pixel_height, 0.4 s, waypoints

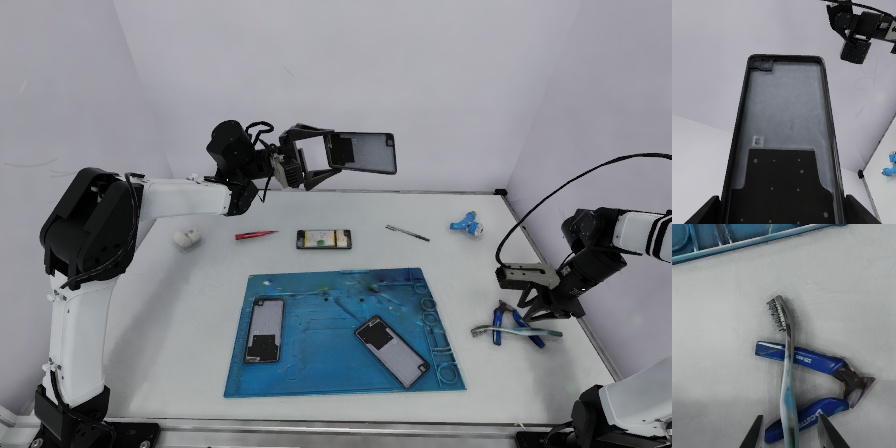R 393 569 395, -36 93 4, 13 1 99, 32. L -4 311 574, 98 -21 -2, 19 95 -23, 74. Camera 656, 1 65 76, 100 -1 0

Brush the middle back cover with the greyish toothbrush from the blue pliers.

R525315076499491501499 L314126411521498479489
